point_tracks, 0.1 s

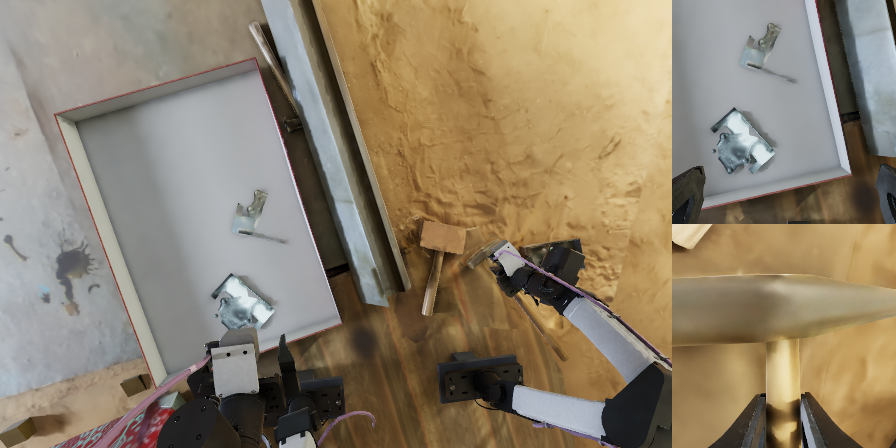R 452 122 899, -18 -15 97, 80 -60 6, 17. L -129 190 493, -9 -49 87, 99 -11 4, 90. Camera 904, 8 5 -100
0: (529.7, 281.3, 0.783)
1: (491.8, 271.6, 0.898)
2: (502.0, 263.5, 0.900)
10: (238.6, 428.2, 0.389)
11: (287.7, 342.5, 0.495)
12: (216.4, 351.7, 0.491)

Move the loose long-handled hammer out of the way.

0: (557.8, 292.0, 0.716)
1: (516.1, 275.8, 0.832)
2: (522.3, 271.5, 0.833)
10: (238.6, 428.3, 0.389)
11: (287.7, 342.6, 0.495)
12: (216.4, 351.7, 0.491)
